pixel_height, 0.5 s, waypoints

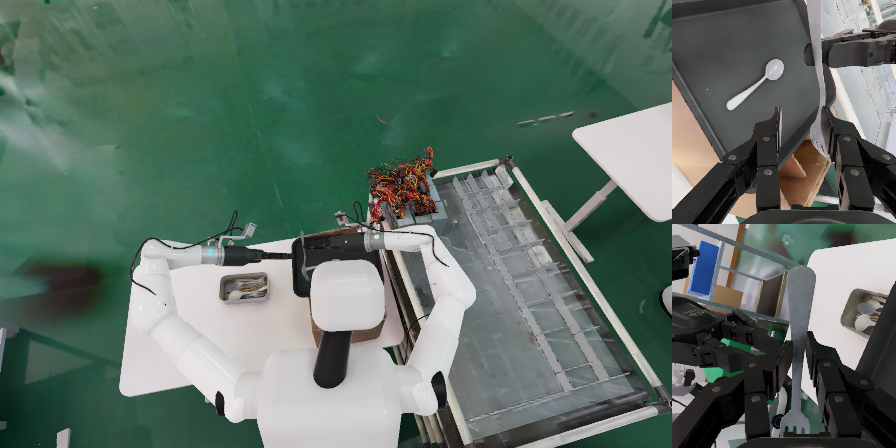R -125 1138 610, -93 33 12, 36 87 35, 11. L -186 1143 571, 84 49 23, 54 -77 -34, 30. Camera 1581, -1 85 52, 100 2 0

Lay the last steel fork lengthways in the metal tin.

R306246446500500501489 L292256450496498493499
